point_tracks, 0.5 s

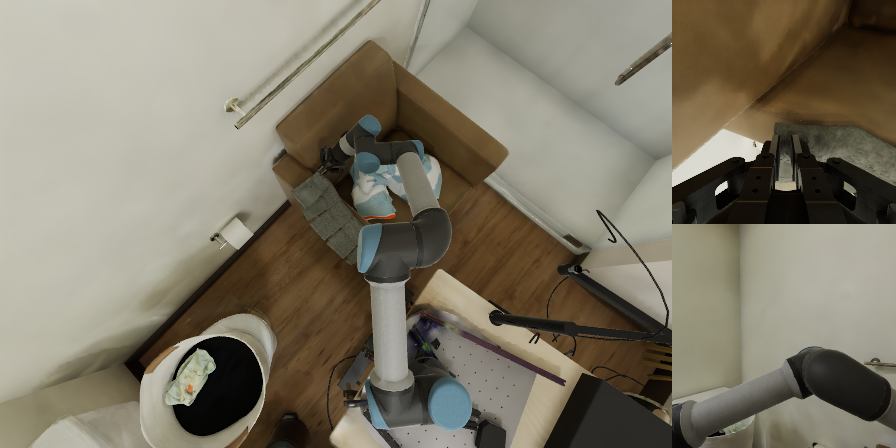R -51 -223 1256, -59 40 70, 69 70 19, 10. Camera 1102, 0 -22 -98
0: (341.4, 152.4, 1.172)
1: (320.8, 166.3, 1.253)
2: (325.9, 171.6, 1.259)

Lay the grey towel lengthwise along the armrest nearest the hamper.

0: (346.9, 150.1, 1.179)
1: (326.2, 163.6, 1.261)
2: (329.4, 167.6, 1.264)
